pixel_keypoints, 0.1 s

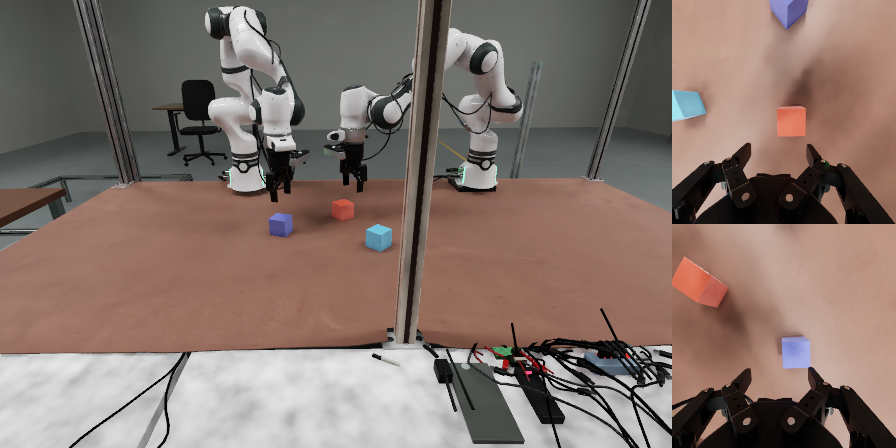R -190 -90 1246, 0 92 40, -34 38 -86, 89. L 62 -131 1337, 1 91 41, -51 -35 79, 88. Camera 537, 0 -91 -40

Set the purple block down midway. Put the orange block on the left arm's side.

R442417486451460488437477486 L511403503502444505520457500
